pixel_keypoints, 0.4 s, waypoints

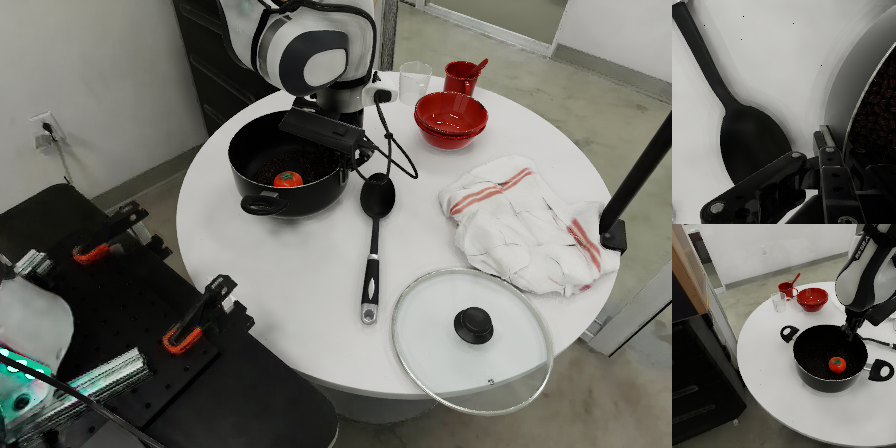R 11 -93 805, 2 65 76, -86 -38 35, 4. Camera 628, -2 -65 -76

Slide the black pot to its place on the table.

R505352500519437492492421508
